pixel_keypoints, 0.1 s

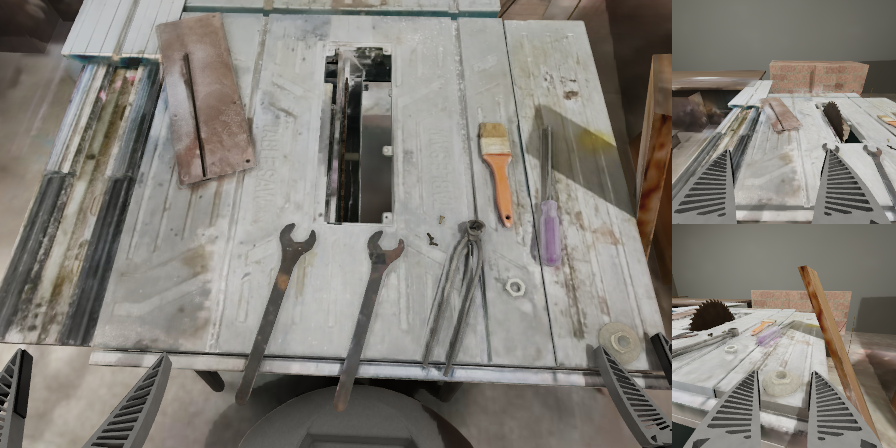R 377 162 510, -18 -78 60, 98 -18 7, 68. L -223 129 367, 3 -70 71, 100 2 -1, 119. Camera 551, -1 -39 -92

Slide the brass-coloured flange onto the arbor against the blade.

R855847501760699501821680501
